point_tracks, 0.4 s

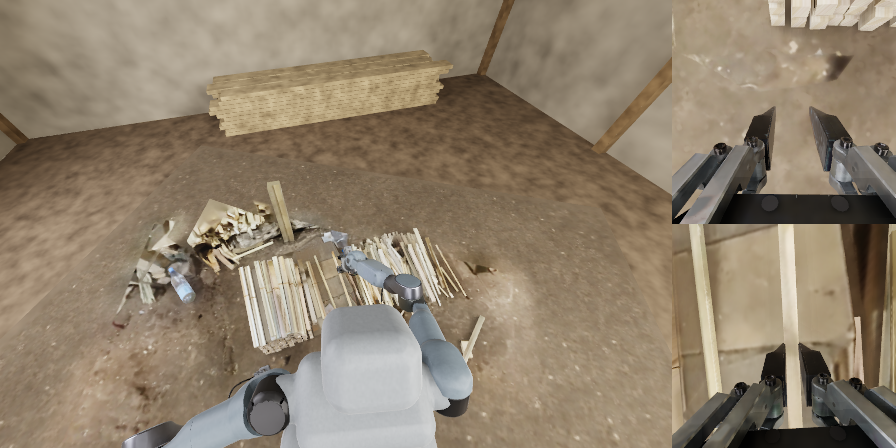R 22 287 1505, -26 38 89, 94 -11 32, 12. L -298 714 1185, -13 27 96, 93 -29 21, 29. Camera 1472, -3 -63 -78
0: (345.6, 267.7, 1.399)
1: (337.2, 272.9, 1.500)
2: (342.2, 271.9, 1.510)
10: (268.8, 386.0, 1.070)
11: (277.1, 374.9, 1.190)
12: (266.9, 379.3, 1.180)

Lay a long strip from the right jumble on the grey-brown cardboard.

0: (346.0, 267.9, 1.406)
1: (335.5, 273.4, 1.503)
2: (344.6, 271.7, 1.522)
10: (268.7, 386.0, 1.070)
11: (277.3, 374.9, 1.190)
12: (266.7, 379.4, 1.180)
